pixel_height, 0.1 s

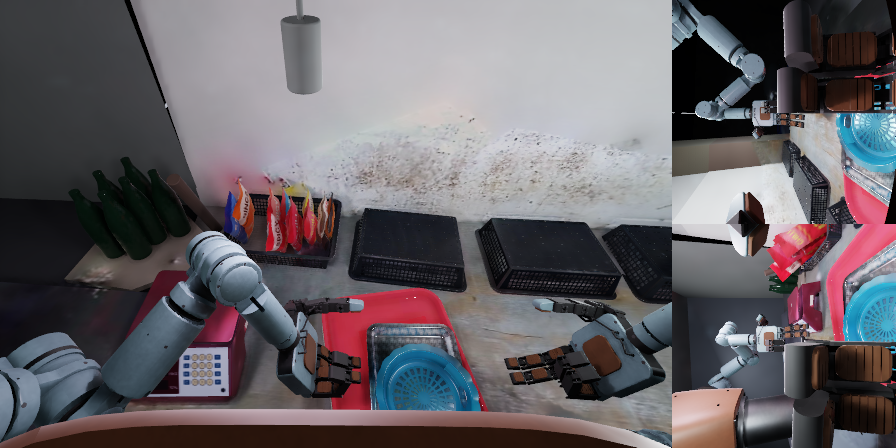R 355 551 267, -96 -22 19, 28 -85 44, 144, tips -79 -43 124, -125 -203 93, -100 -217 87, -14 -81 61, 5 -92 52. L 44 551 266, 97 -23 11, 26 89 -39, 147, tips -81 47 121, -118 210 87, -93 223 82, -12 83 62, 8 92 53. Base. Camera 894, 0 70 71, 100 0 0

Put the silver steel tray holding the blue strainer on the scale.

R529341329500500500501t500500500i500500500m500499499r500500500l500500500 L360341329500500500499t501500500m500500500r500500499l500500500
